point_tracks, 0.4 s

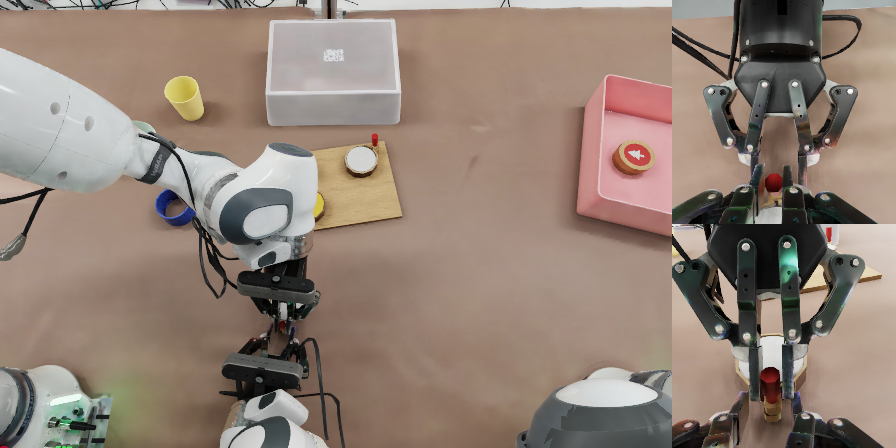R -104 212 827, 11 -54 83, 99 12 -5, 36. L -101 191 804, -8 88 47, -99 -12 5, 14. Camera 867, 0 -37 -93
0: (267.3, 385.8, 0.727)
1: (268.6, 330.8, 0.828)
2: (296.7, 334.7, 0.825)
10: (284.1, 272.5, 0.748)
11: (273.8, 323.6, 0.805)
12: (291.3, 326.0, 0.803)

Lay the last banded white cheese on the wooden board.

0: (267.4, 385.9, 0.727)
1: (268.5, 330.9, 0.828)
2: (296.7, 334.8, 0.825)
10: (283.6, 273.8, 0.752)
11: (268.7, 323.9, 0.810)
12: (295.6, 327.5, 0.807)
